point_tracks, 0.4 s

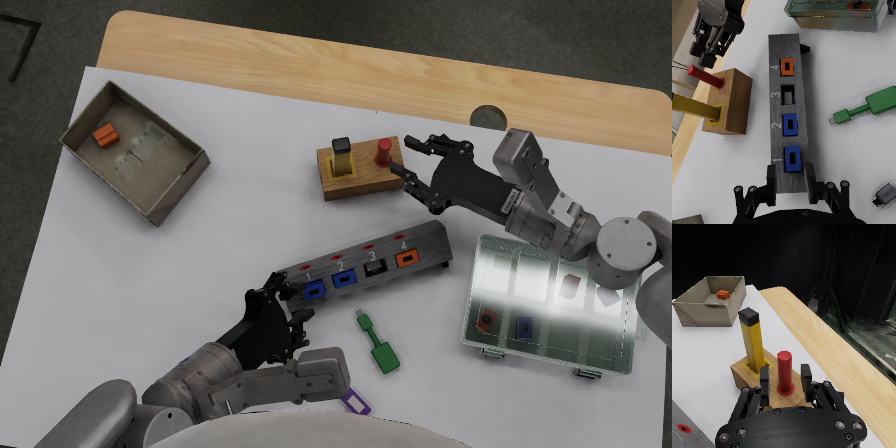R 87 -77 891, -85 -43 31, 50 -84 21, 30. L -44 92 867, 51 -39 77, 28 92 28, 27. Camera 944, 0 -25 -97
0: (503.5, 201.8, 0.853)
1: (399.7, 176.1, 0.885)
2: (420.3, 141.3, 0.896)
10: (232.4, 359.0, 0.775)
11: (303.0, 322.1, 0.873)
12: (291.1, 285.8, 0.860)

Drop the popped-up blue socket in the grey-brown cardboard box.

0: (503.5, 201.8, 0.853)
1: (399.7, 176.2, 0.886)
2: (420.3, 141.3, 0.896)
10: (237.5, 358.9, 0.780)
11: (307.6, 322.9, 0.878)
12: (295.8, 286.3, 0.865)
